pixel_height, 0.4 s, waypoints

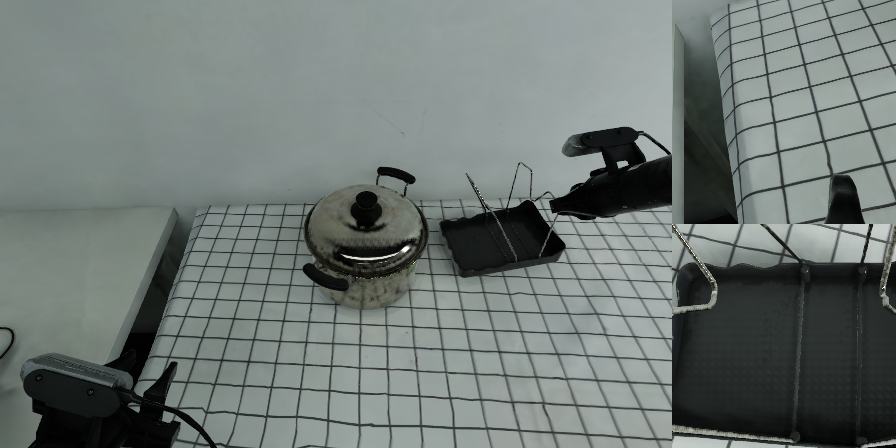R 359 409 414, -11 81 58, 98 -1 19, 3. L -244 422 166, 6 47 88, 95 24 -20, 46. Camera 595, -3 73 69, 100 4 0

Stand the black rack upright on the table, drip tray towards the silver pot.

R596242197502463498497 L175359186480529514499
